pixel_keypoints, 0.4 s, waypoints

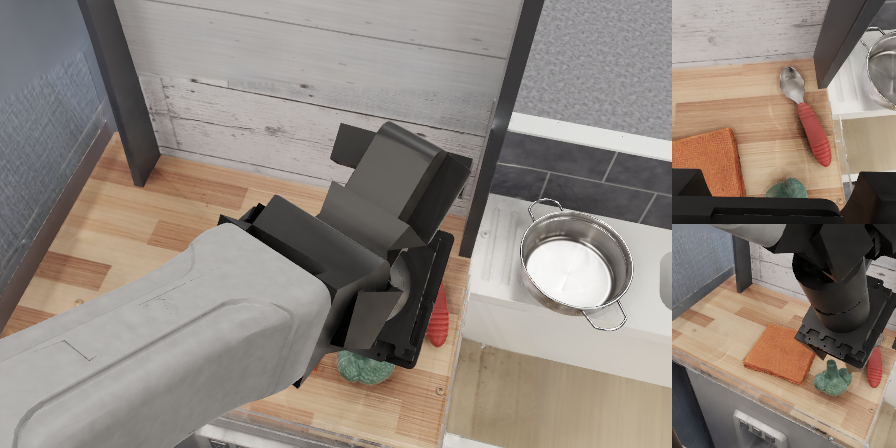R 28 88 600, 20 6 98, 94 28 -21, 40. Camera 603, 0 -57 -82

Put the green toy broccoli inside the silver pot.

R502686513492648511566686511
